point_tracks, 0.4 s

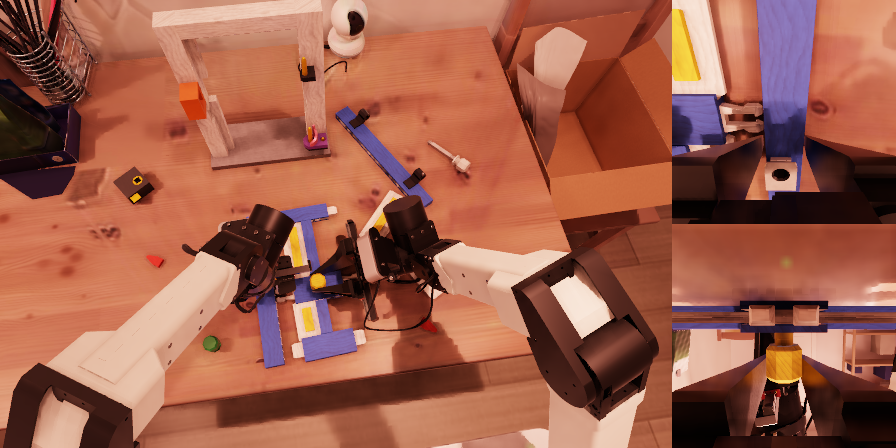R -29 98 730, -93 30 23, 20 90 -39, 26. L -127 106 759, -4 24 97, -98 18 -9, 38. Camera 752, 0 -40 -91
0: (386.5, 261.8, 0.702)
1: (316.7, 269.1, 0.739)
2: (321.6, 294.8, 0.721)
10: (254.4, 275.9, 0.642)
11: (247.6, 287.6, 0.756)
12: (280.5, 281.1, 0.761)

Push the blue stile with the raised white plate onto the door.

0: (387.3, 264.3, 0.712)
1: (321.7, 277.5, 0.753)
2: (323.3, 288.4, 0.744)
10: (260.8, 274.2, 0.642)
11: (253.3, 286.3, 0.756)
12: (285.6, 280.0, 0.761)
